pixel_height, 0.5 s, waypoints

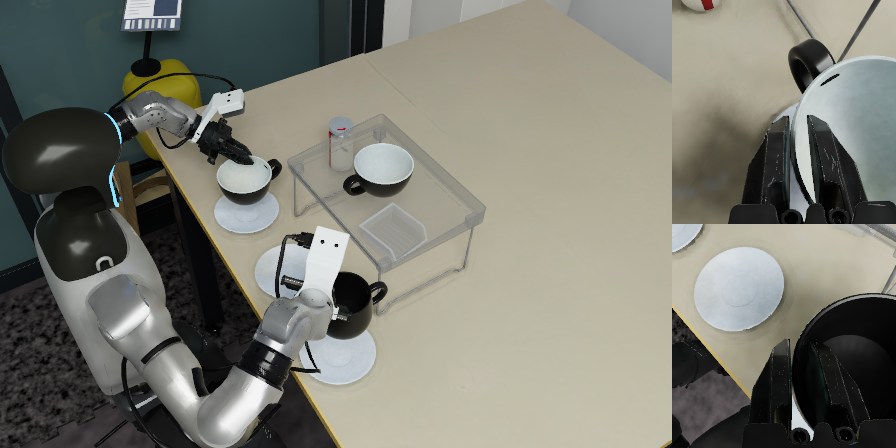R -17 861 670, 10 60 80, 97 14 -22, 10. L -166 911 1020, 79 61 -4, 8 -16 -98, 10. Camera 1020, 0 73 68, 100 -1 0

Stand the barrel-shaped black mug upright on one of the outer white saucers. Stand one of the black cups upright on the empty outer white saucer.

R316304121498493497490 L249170077501504501490
